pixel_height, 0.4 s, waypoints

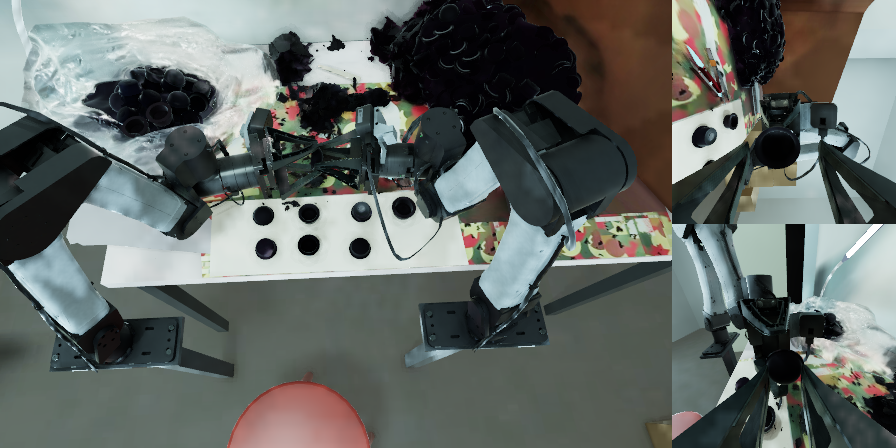R -22 567 361, -100 1 5, 5 2 100, 34. L -43 563 356, 98 0 21, 0 -100 1, 73. Camera 719, 0 92 39, 100 0 0

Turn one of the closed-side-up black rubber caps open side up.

R324156153500499500495 L312159154499498501487
